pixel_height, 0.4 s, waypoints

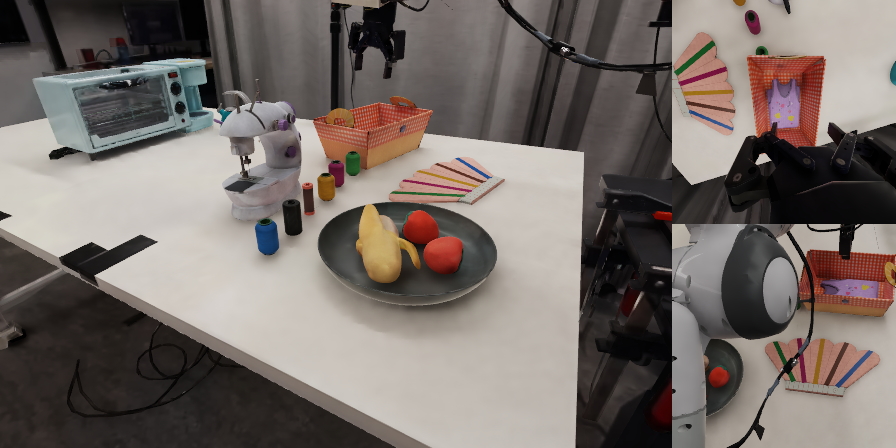R 83 126 959, -11 99 8, -70 -13 70, 88. Camera 320, -1 49 87, 100 3 0

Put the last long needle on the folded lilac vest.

R374075193502499495499
